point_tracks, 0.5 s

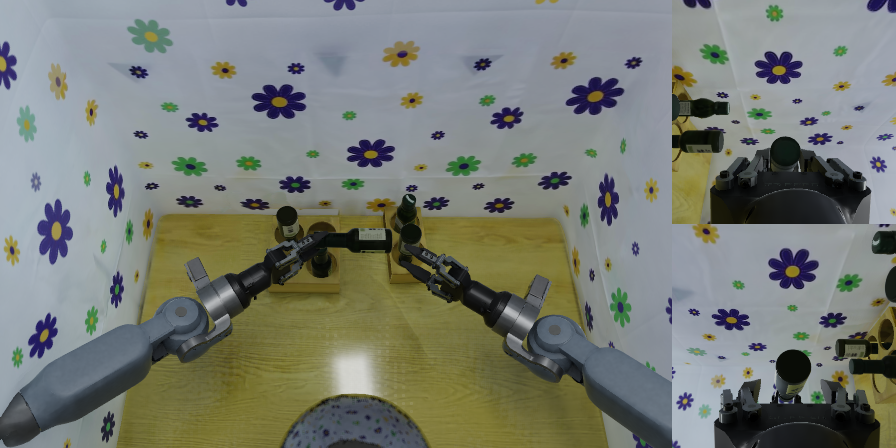R 130 59 1004, -82 -49 29, 2 49 87, 65. L -25 28 1024, 82 -49 30, 2 -50 -87, 31. Camera 1182, -1 -50 -87
0: (465.7, 290.3, 0.969)
1: (409.4, 245.4, 0.967)
2: (405.1, 266.0, 1.041)
10: (267.4, 272.4, 0.988)
11: (322.4, 232.6, 1.002)
12: (322.5, 245.5, 1.046)

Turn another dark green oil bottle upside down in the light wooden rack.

0: (465.6, 290.3, 0.969)
1: (409.4, 245.2, 0.966)
2: (405.0, 266.1, 1.042)
10: (267.6, 272.4, 0.991)
11: (322.4, 236.0, 1.015)
12: (322.7, 241.1, 1.033)
